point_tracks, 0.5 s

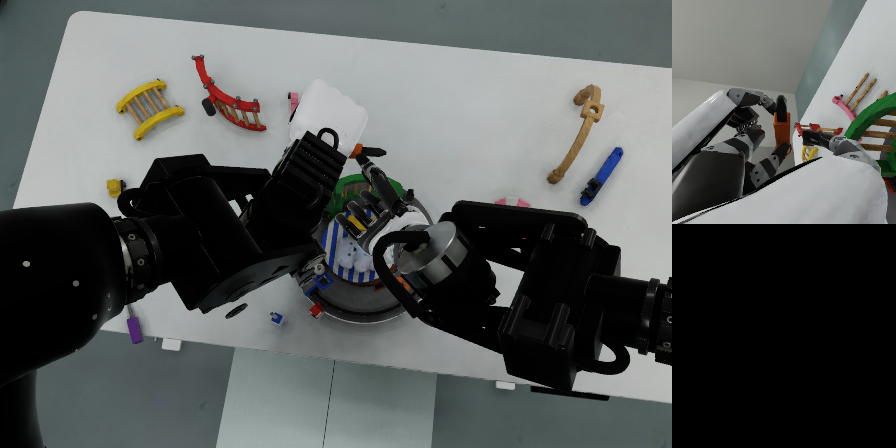R 36 -75 655, -31 -85 42, 24 36 90, 31, tips -26 131 202, -32 180 214, -39 127 163, -60 130 156, -82 134 150. L -1 -98 675, 6 26 96, 41 -89 21, 15, tips 28 118 189, 30 171 199, 37 127 148, 58 132 142, 80 136 135. Camera 773, -1 -29 -96
0: (397.2, 246.8, 0.604)
1: (359.8, 156.6, 0.632)
2: (367.1, 174.8, 0.678)
3: (-0.026, 0.131, 0.202)
4: (-0.032, 0.180, 0.214)
5: (-0.039, 0.127, 0.163)
6: (-0.060, 0.130, 0.156)
7: (-0.082, 0.134, 0.150)
10: (328.5, 107.6, 0.559)
11: (340.5, 139.4, 0.679)
12: (329.5, 162.1, 0.671)
13: (0.028, 0.118, 0.189)
14: (0.030, 0.171, 0.199)
15: (0.037, 0.127, 0.148)
16: (0.058, 0.132, 0.142)
17: (0.080, 0.136, 0.135)

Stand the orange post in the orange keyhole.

0: (392.9, 236.5, 0.610)
1: (355.9, 148.1, 0.638)
2: (363.3, 165.7, 0.682)
10: (328.4, 107.7, 0.559)
11: (338.1, 144.3, 0.677)
12: (331.9, 157.1, 0.673)
13: (0.028, 0.117, 0.189)
14: (0.030, 0.170, 0.199)
